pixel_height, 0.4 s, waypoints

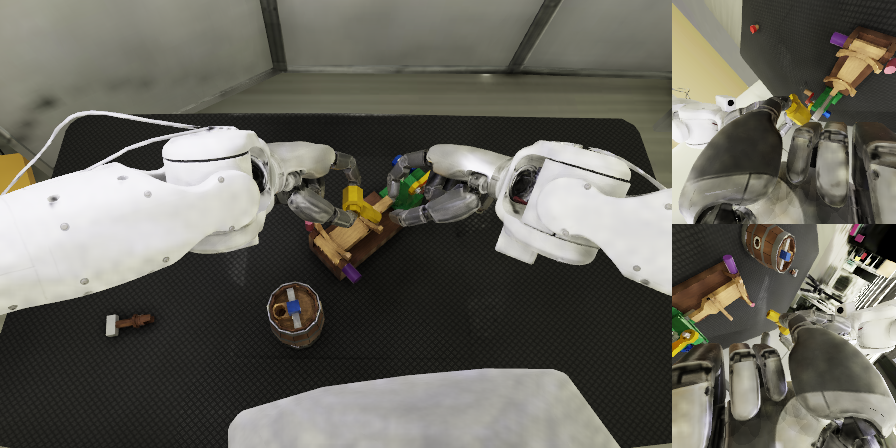R 80 546 284, -68 72 -17, -5 -27 -96, 30, tips -41 -78 199, -37 -112 198, -18 -77 99, 1 -78 93, 19 -85 82. L 19 545 280, 52 83 -21, 0 24 97, 24, tips -46 82 195, -45 116 197, -21 74 101, -1 77 95, 18 83 84. Camera 786, 0 91 42, 100 0 0

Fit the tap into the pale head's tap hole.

R447169211518520529502t500500500i500500500 L351207241500500500476t500499500i500500500l500500500
